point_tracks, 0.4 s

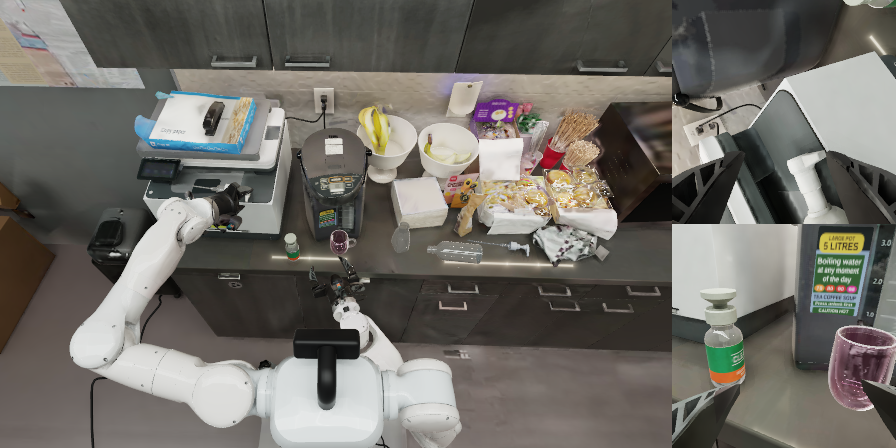R -31 130 1292, -33 -66 68, 94 -33 14, 85. L -274 -77 1183, 41 -25 88, -50 74 45, 57. Camera 1209, -1 -57 -82
0: (338.8, 292.3, 1.211)
1: (311.3, 269.3, 1.285)
2: (341.7, 258.4, 1.299)
10: (217.3, 206.9, 1.078)
11: (239.1, 208.0, 1.201)
12: (249.4, 188.1, 1.166)

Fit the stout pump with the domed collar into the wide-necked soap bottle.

0: (361.7, 290.6, 1.201)
1: (344.7, 260.2, 1.288)
2: (377.4, 259.4, 1.281)
10: (215.3, 190.4, 1.057)
11: (230.2, 202.3, 1.180)
12: (239.3, 178.0, 1.168)
